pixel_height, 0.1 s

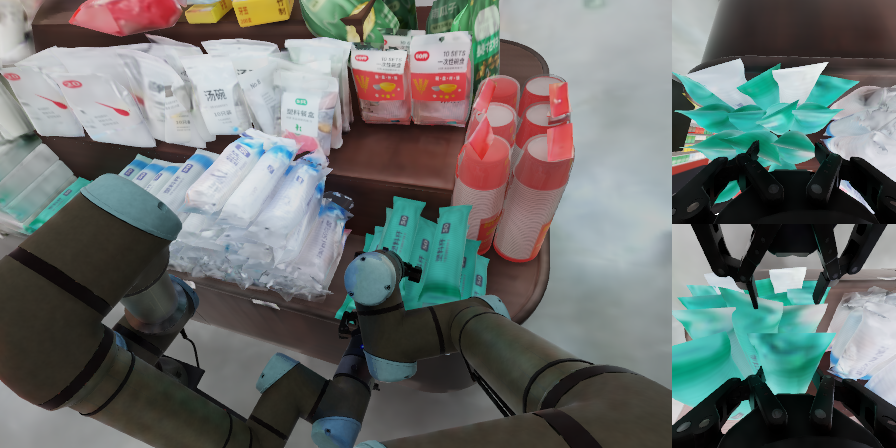R 9 723 461, 11 80 59, -93 -12 34, 71. L -23 794 385, 31 34 89, -94 0 33, 87. Camera 952, -13 77 63, 99 16 0

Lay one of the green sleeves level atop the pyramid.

R391263230500500500467 L382309159500500500501
